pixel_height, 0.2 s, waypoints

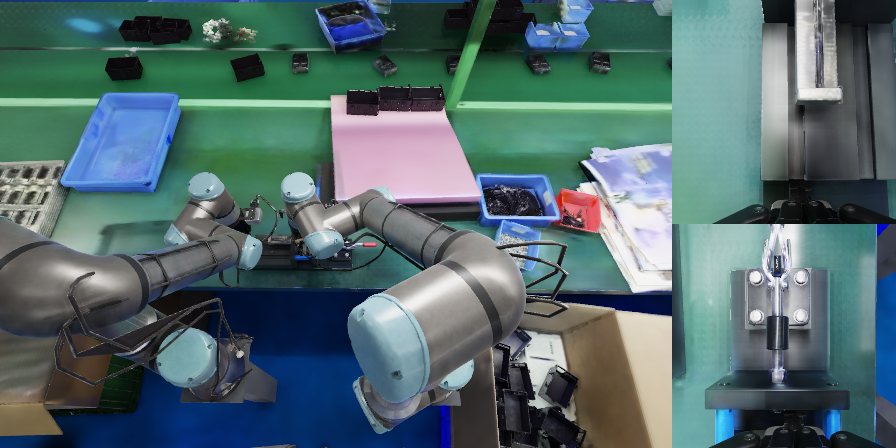R -89 954 456, -1 100 0, 0 0 -100, 0. L -275 1001 494, 14 99 -1, -1 0 -100, 0. Camera 1039, 0 87 49, 100 0 0

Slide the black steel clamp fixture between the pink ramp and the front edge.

R309247086500500499500 L252242040500500500501
